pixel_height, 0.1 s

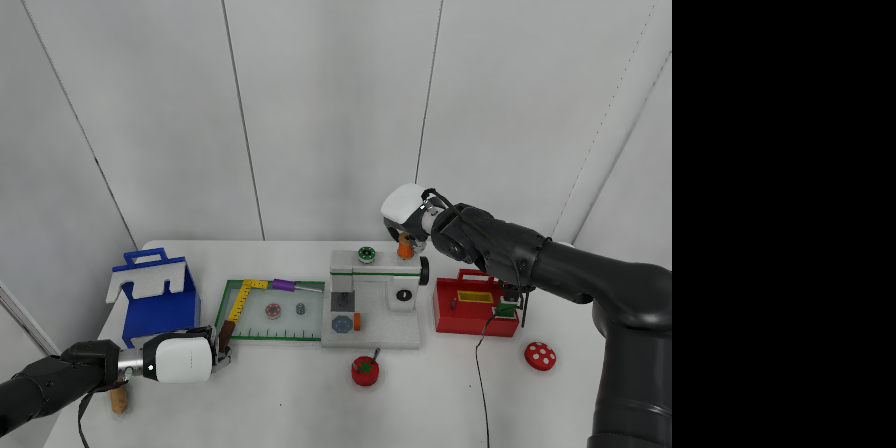R 140 605 603, 0 100 0, -66 0 75, 30, tips -60 127 173, -54 180 166, -41 122 106, -58 127 97, -85 124 93. L -262 770 463, 14 64 76, 98 0 -18, 46, tips -5 119 188, -5 185 181, 5 124 115, 24 130 113, 45 130 116. Camera 828, -1 67 74, 100 1 0

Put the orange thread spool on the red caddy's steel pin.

R409234249501501501470i500500500 L213349058500500500498t500500500i500500500
